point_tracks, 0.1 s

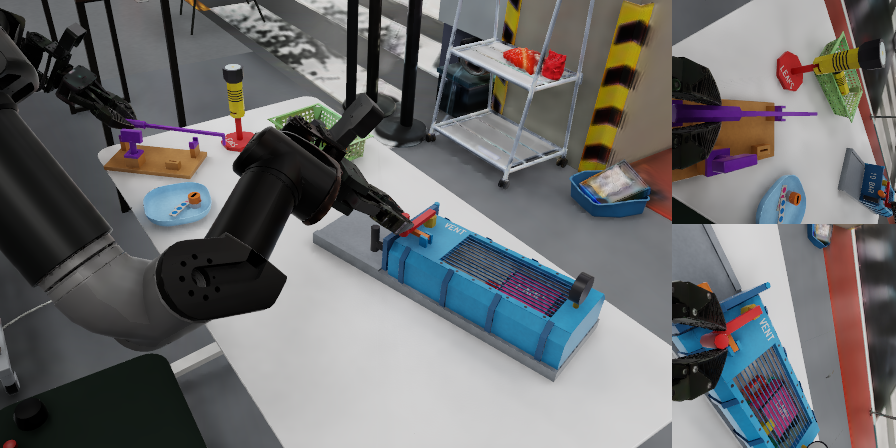R 112 -4 1006, 73 40 55, 28 56 -78, 19. L -467 -229 1403, 80 57 22, -19 58 -79, 17. Camera 722, 0 -81 -59
0: (351.6, 190.0, 0.940)
1: (400.2, 214.9, 1.022)
2: (409.0, 228.1, 0.991)
10: (84.2, 91.2, 1.377)
11: (127.0, 127.2, 1.388)
12: (134.5, 119.9, 1.417)

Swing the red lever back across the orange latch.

0: (351.0, 188.6, 0.942)
1: (397.9, 211.0, 1.029)
2: (410.1, 229.4, 0.987)
10: (85.5, 94.3, 1.382)
11: (129.9, 128.4, 1.400)
12: (133.9, 124.4, 1.416)
